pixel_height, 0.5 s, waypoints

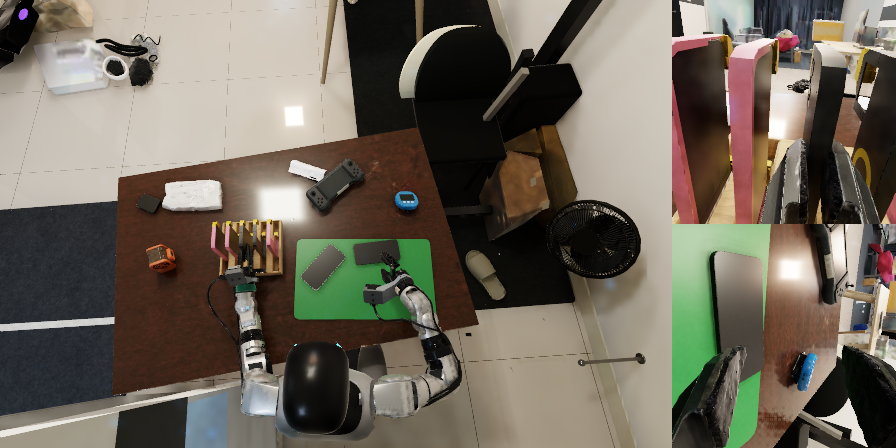R 128 1036 260, -41 54 73, -4 -81 58, 61. L -287 1051 316, -6 -12 99, 100 0 7, 10. Camera 1151, -1 94 35, 100 1 0

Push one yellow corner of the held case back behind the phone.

R384266134492485518509 L243243140500501500490
